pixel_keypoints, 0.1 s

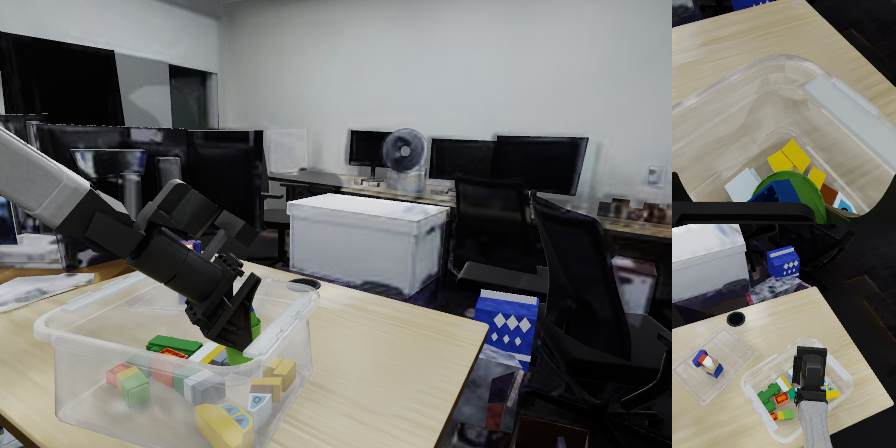R -146 169 589, 62 56 55, 53 21 -82, 55. Camera 401, 3 -97 -23

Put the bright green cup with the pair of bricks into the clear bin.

R334615500399661477407679525
